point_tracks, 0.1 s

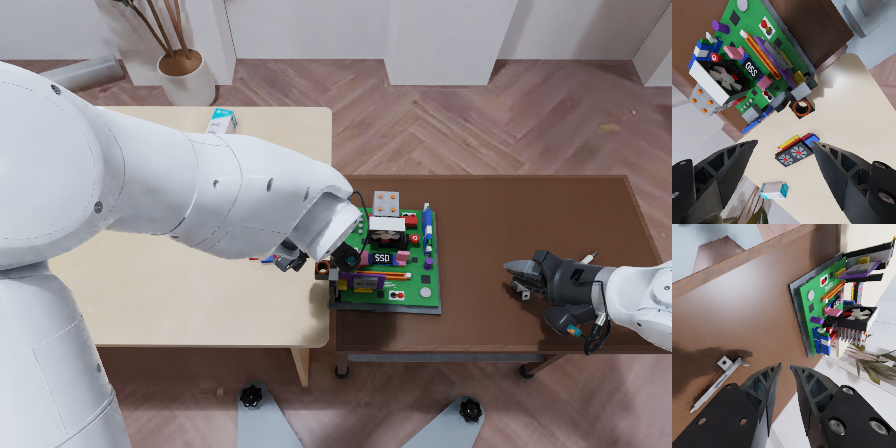R 317 83 782, -46 -5 89, -67 -64 -38, 18. L -38 24 752, -2 17 99, -67 73 -14, 70. Camera 814, 0 -51 -86
0: (583.1, 282.8, 0.676)
1: (523.2, 278.1, 0.789)
2: (512.0, 265.0, 0.775)
10: (310.9, 227.3, 0.634)
11: (294.9, 258.4, 0.746)
12: (331.4, 219.1, 0.758)

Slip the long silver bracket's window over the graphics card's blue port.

0: (585.4, 278.2, 0.677)
1: (527.6, 275.4, 0.792)
2: (514.5, 263.6, 0.778)
10: (295.7, 231.2, 0.644)
11: (279.3, 257.1, 0.757)
12: (319.3, 221.0, 0.768)
